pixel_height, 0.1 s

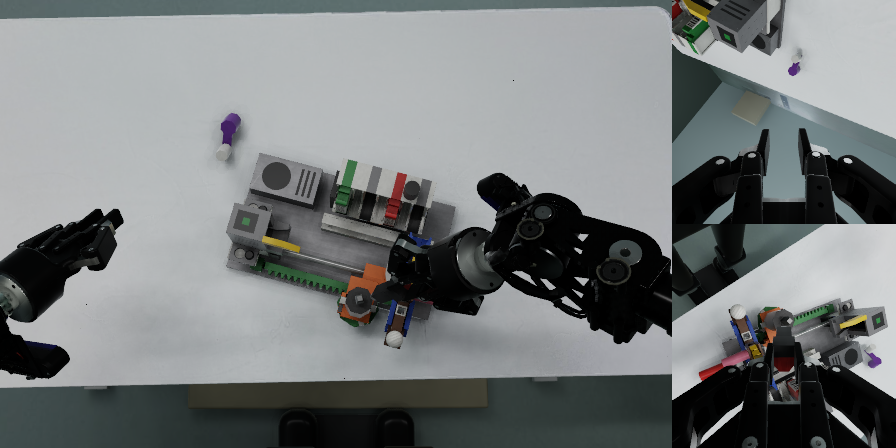R 85 1020 135, -45 89 -6, -77 -35 53, 22. L -290 1002 217, 44 59 67, -86 49 14, 29. Camera 1243, 0 98 21, 100 0 0

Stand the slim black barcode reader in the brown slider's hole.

R405294212508484475478 L084217236501495512501
